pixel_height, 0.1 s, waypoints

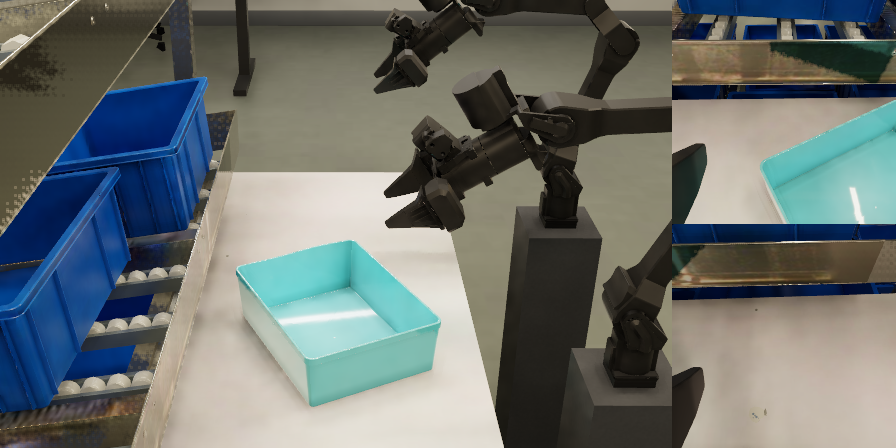R 82 495 1553, -77 64 4, 4 -1 100, 86. L 78 517 1064, -85 52 3, 3 -1 100, 86. Camera 838, 0 46 89, 100 0 0

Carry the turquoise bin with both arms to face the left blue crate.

L394206322500498535500
